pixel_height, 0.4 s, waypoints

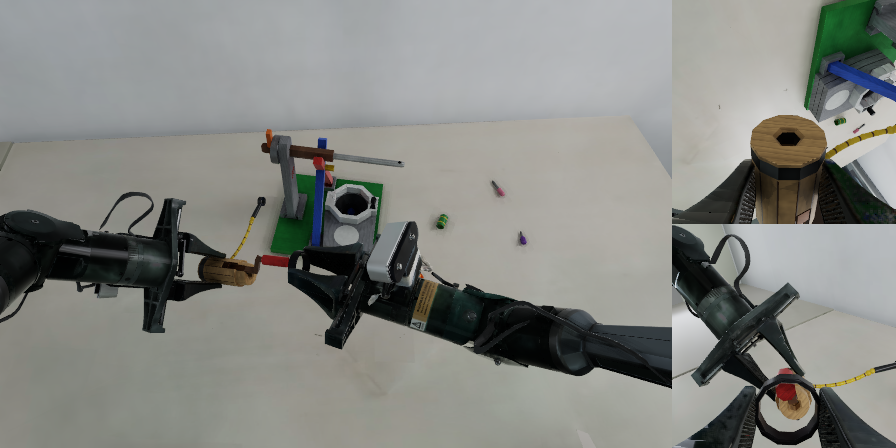R -35 466 258, -92 7 38, 38 25 89, 35. L -170 538 292, 63 72 29, 12 -46 88, 35. Camera 714, 0 83 56, 100 0 0

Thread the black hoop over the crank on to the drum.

R303266251502499502488 L211270175500500500488
